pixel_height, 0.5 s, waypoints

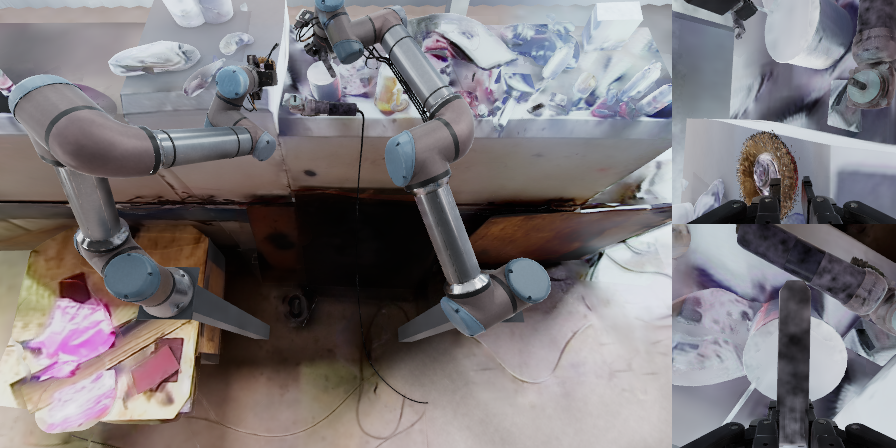R -48 907 1001, -11 92 36, -90 6 -43, 20. L -254 906 898, 4 67 74, 3 74 -68, 19. Camera 1087, 0 93 37, 100 0 0

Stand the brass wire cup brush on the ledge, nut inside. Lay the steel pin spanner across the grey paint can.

R321055176500500500480 L249078243500500500568
